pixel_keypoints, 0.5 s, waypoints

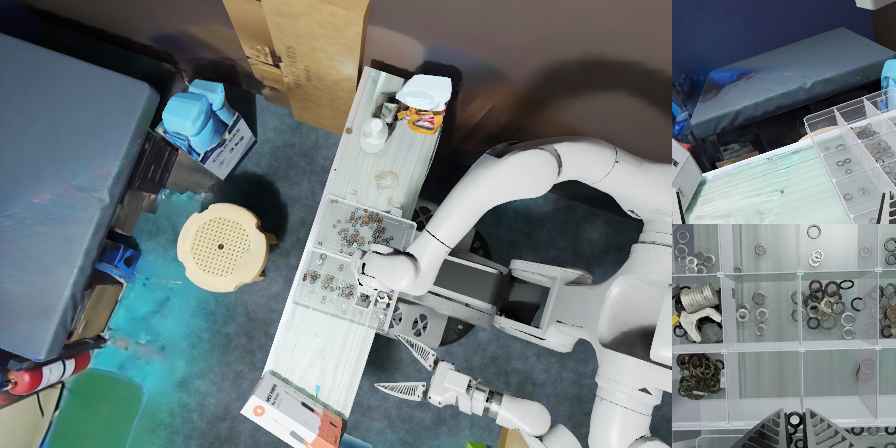R 84 120 1189, -1 10 100, -95 -31 2, 9. L 131 339 1091, -88 -26 41, 42 -82 38, 119. Camera 1278, 0 -10 -99

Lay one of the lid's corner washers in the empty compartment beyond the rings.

R540585505539585504532581504
